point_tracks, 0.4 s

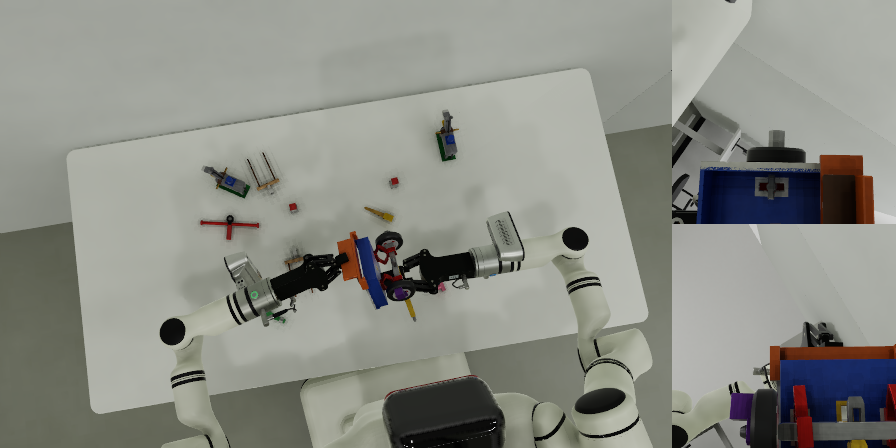R 122 97 1154, -99 17 -1, -13 -76 64, 22. L 13 65 1092, 91 -40 -1, -27 -59 -76, 6. Camera 1385, -1 -16 -99
0: (464.2, 265.3, 1.155)
1: (403.3, 285.3, 1.141)
2: (398.8, 267.1, 1.168)
10: (281.2, 288.2, 1.093)
11: (341.3, 256.8, 1.082)
12: (345.1, 264.7, 1.102)

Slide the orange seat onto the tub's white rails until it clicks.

0: (464.1, 266.0, 1.156)
1: (402.1, 281.4, 1.149)
2: (399.9, 272.7, 1.162)
10: (282.4, 290.7, 1.099)
11: (342.6, 260.3, 1.090)
12: (345.5, 266.4, 1.105)
